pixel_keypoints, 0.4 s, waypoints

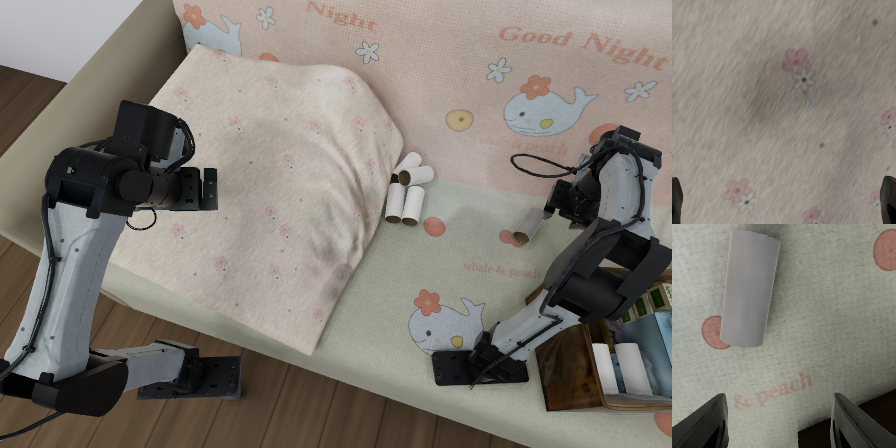R 496 -12 860, 7 40 91, 87 42 -25, 52. L -264 -56 676, -4 -3 100, 100 -2 4, 98. Camera 892, 1 -46 -89

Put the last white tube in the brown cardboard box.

R730447587691467579721495576 L320445500
